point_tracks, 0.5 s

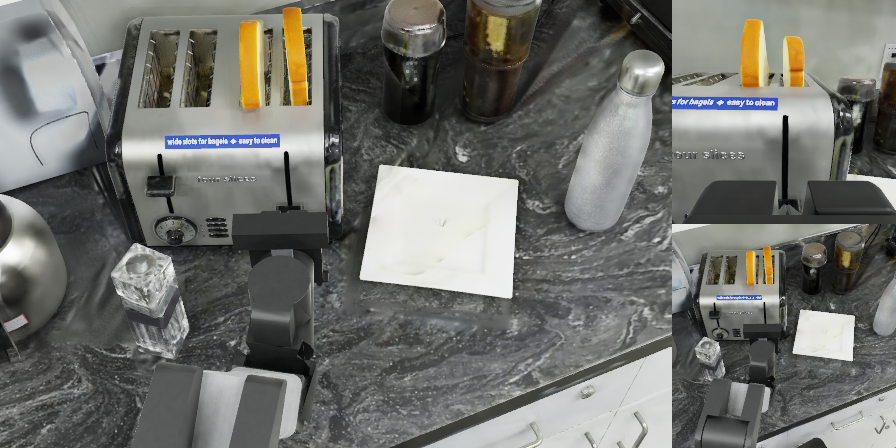R -52 -3 1019, -1 -80 60, 100 -2 -1, 0. Camera 905, -1 -61 -79
0: (288.7, 311.8, 0.947)
1: (281.8, 221.7, 1.019)
2: (299.3, 221.3, 1.019)

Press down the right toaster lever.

0: (284.5, 296.5, 0.892)
1: (271.5, 207.4, 0.971)
2: (301.9, 206.9, 0.971)
